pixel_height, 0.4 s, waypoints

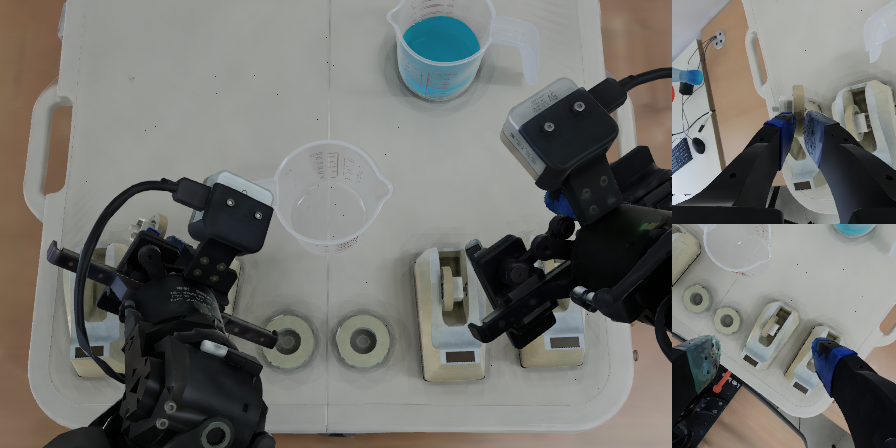R 103 510 150, -37 83 42, 82 8 57, 57. L -148 584 161, -30 69 66, 78 57 -25, 6. Camera 733, -3 96 29, 100 3 0

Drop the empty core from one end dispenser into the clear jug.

R499179234484496492490 L208237154510519526494
